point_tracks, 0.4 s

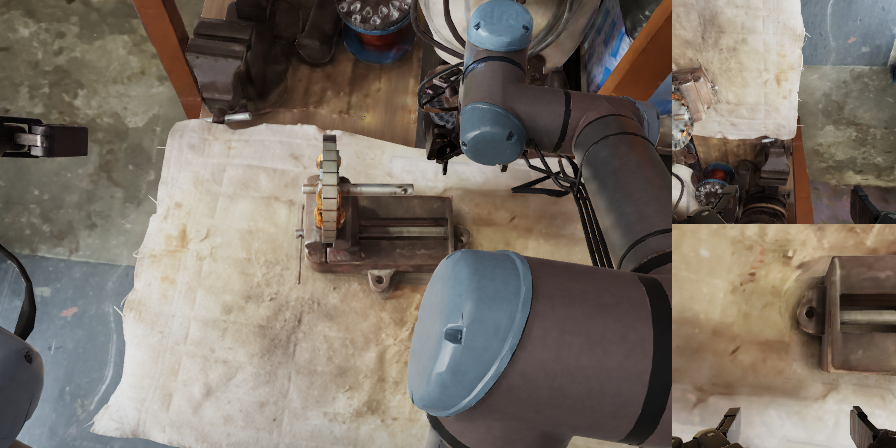R 219 -90 1065, 7 48 88, -100 4 6, 87. L -298 -88 656, 7 -13 99, -99 -10 6, 88. Camera 1010, 0 -39 -92
0: (481.9, 122.0, 0.960)
1: (506.5, 166.4, 1.062)
2: (439.0, 169.3, 1.068)
10: (-42.4, 134.5, 0.538)
11: (-17.3, 129.8, 0.660)
12: (87.8, 139.3, 0.653)

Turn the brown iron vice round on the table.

0: (480.7, 129.2, 0.972)
1: (503.8, 171.7, 1.075)
2: (437.2, 173.6, 1.081)
